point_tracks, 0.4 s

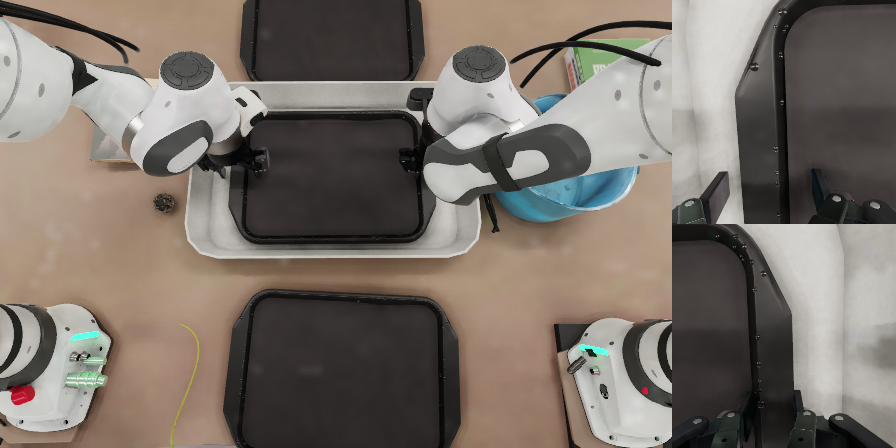R 191 -109 901, 1 30 95, 100 -1 -1, 35. L -203 -108 905, 0 28 96, 100 -1 0, 70. Camera 860, 0 -28 -96
0: (438.3, 146.0, 0.786)
1: (412.7, 172.8, 0.901)
2: (438.8, 172.6, 0.901)
10: (227.1, 147.4, 0.790)
11: (261.9, 173.0, 0.905)
12: (219.7, 173.3, 0.905)

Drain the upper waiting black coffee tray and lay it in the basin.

0: (438.8, 147.2, 0.792)
1: (421.2, 173.1, 0.907)
2: (430.6, 173.1, 0.907)
10: (226.0, 147.8, 0.789)
11: (261.0, 173.5, 0.904)
12: (218.9, 173.6, 0.904)
